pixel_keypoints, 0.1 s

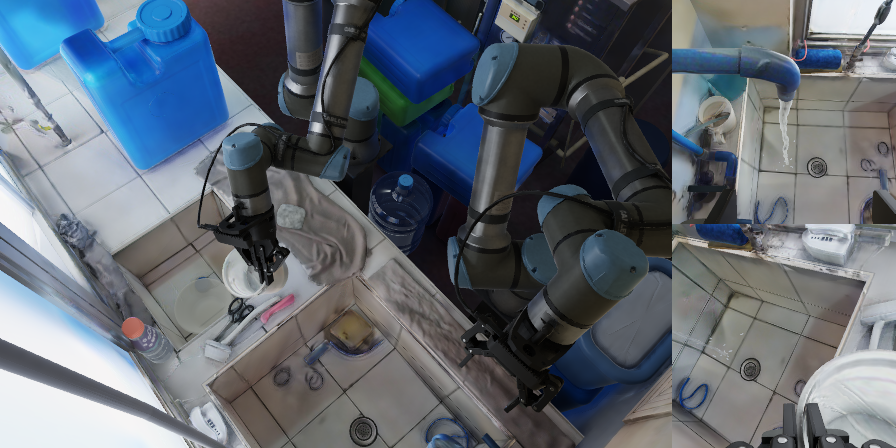R -152 119 1140, 7 87 48, -88 -17 44, 10. L 235 256 821, -36 70 63, -68 -65 34, 87. Camera 1284, 0 -45 -89

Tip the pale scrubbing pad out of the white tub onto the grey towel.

R418555484418631478410626473
